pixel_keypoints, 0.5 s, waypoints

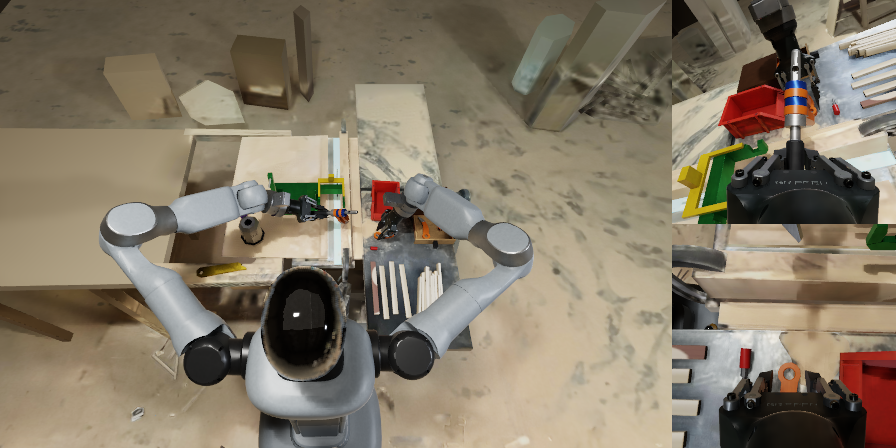R 160 38 1376, -36 48 80, -3 -86 51, 38. L -31 -35 1269, 77 14 62, -6 99 -15, 21. Camera 1215, 2 -51 -86

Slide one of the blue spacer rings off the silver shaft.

R568482442543513435542488440 L463476500491489501492480499
